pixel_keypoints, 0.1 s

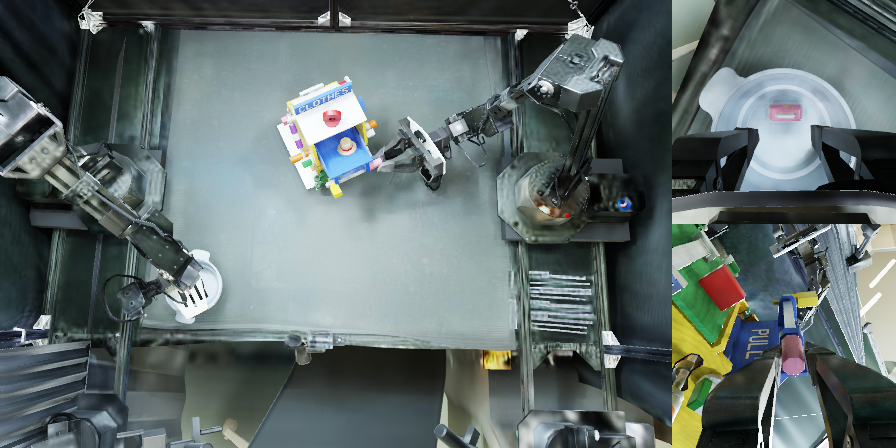R 87 -123 965, -90 42 -9, 39 70 -60, 14. L -307 132 1000, -23 31 92, -49 -85 16, 41. Camera 1064, 1 -19 -98

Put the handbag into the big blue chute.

R595373500540404496545414505 L351578514346573512360615513
